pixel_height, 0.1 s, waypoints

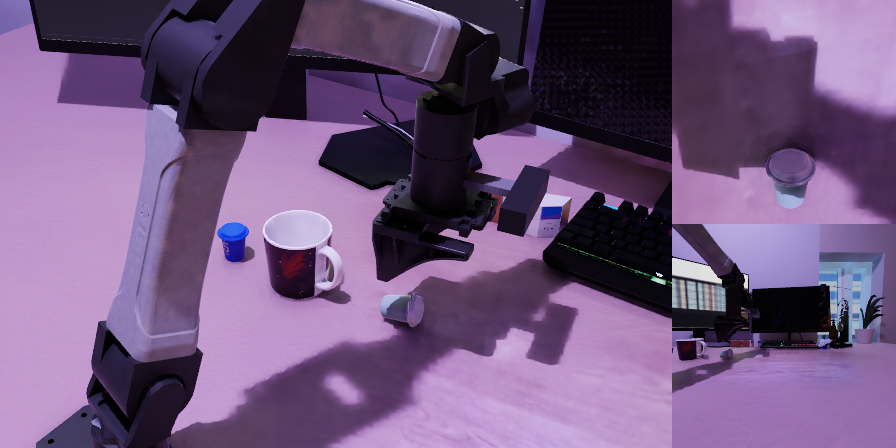R 61 533 758, -2 100 0, -42 -1 -91, 51. Camera 611, 0 54 84, 100 0 0

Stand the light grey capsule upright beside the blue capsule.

R393256083499502500501
